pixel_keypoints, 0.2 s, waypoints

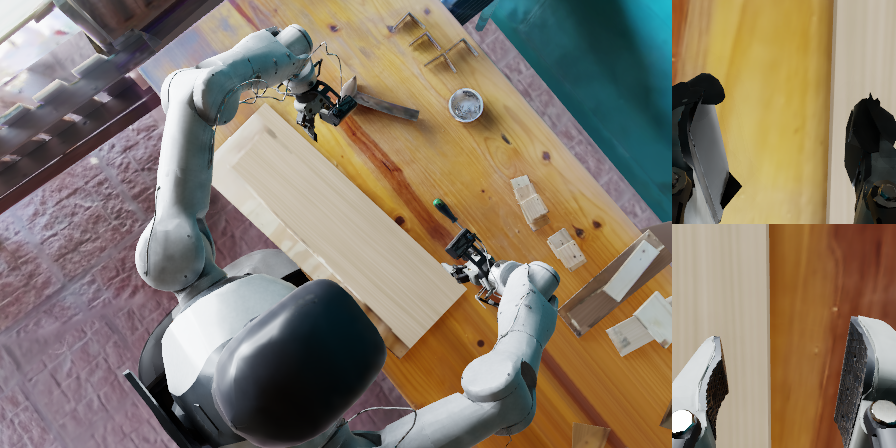R 288 85 1403, -57 -22 79, 67 -69 29, 50. L -36 -240 1431, 30 60 74, -64 70 -31, 49. Camera 1456, 2 -10 -99

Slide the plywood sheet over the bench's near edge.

R655582506610576506624550505 L465311507472378504489355504
